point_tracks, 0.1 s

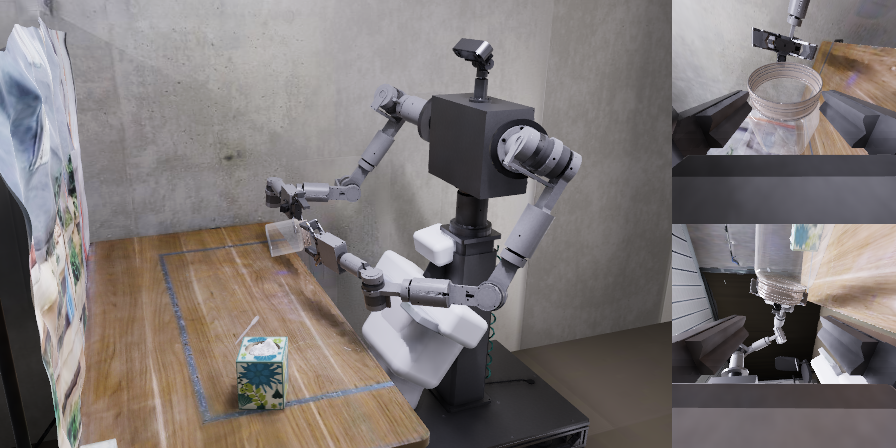R -96 -13 2048, 38 41 -83, -5 90 43, 74. L -93 38 1933, -55 -29 79, 17 88 44, 74. Camera 921, 0 -94 -34
0: (294.3, 205.7, 2.148)
1: (306.7, 206.8, 2.028)
2: (305.8, 233.1, 2.069)
10: (326.6, 249.0, 1.839)
11: (308.4, 249.7, 1.954)
12: (302.5, 223.0, 1.913)

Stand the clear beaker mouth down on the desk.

0: (294.3, 210.0, 2.117)
1: (306.4, 207.5, 1.997)
2: (306.6, 235.3, 2.029)
10: (323.5, 247.4, 1.827)
11: (305.8, 242.4, 1.936)
12: (304.5, 226.0, 1.916)
